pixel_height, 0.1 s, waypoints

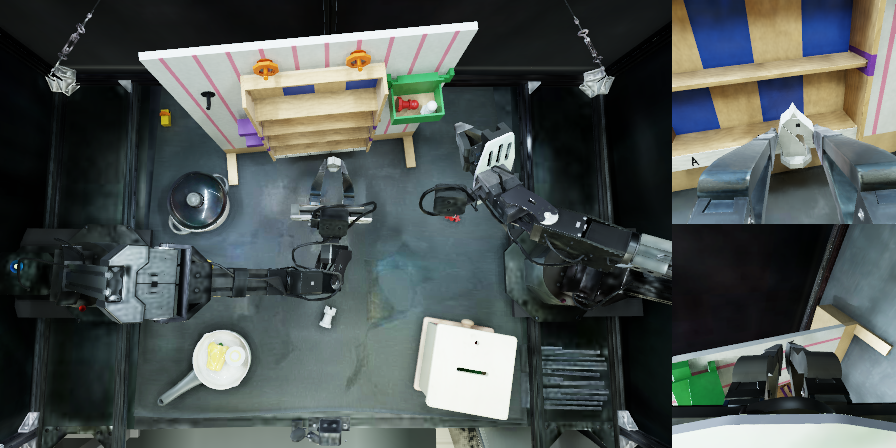R 223 646 223, -37 49 79, 19 87 -45, 0. L 4 740 190, 5 0 100, 100 2 -5, 23. Camera 855, 1 99 11, 100 -1 0

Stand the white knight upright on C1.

R462134200500501498500 L334163119499500499477
